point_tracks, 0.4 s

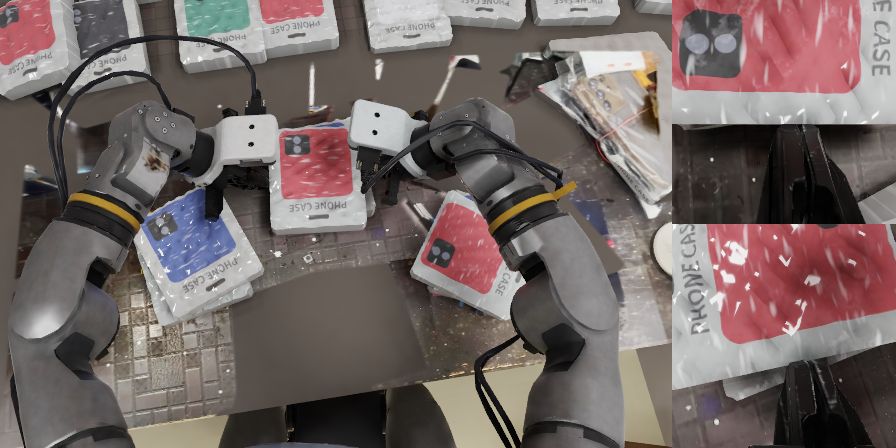R 36 -63 690, -58 16 80, 16 -94 31, 0. L -85 -50 685, 58 22 79, 6 95 -31, 0. Camera 674, 0 -30 -95
0: (437.4, 144.8, 0.594)
1: (364.6, 179.3, 0.686)
2: (366.9, 164.3, 0.693)
10: (187.0, 150.5, 0.591)
11: (265.5, 189.9, 0.682)
12: (265.1, 174.5, 0.688)

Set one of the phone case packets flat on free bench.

0: (425.2, 147.6, 0.594)
1: (354.4, 183.5, 0.686)
2: (356.5, 168.4, 0.692)
10: (198.2, 152.4, 0.592)
11: (275.7, 192.4, 0.682)
12: (275.5, 176.9, 0.688)
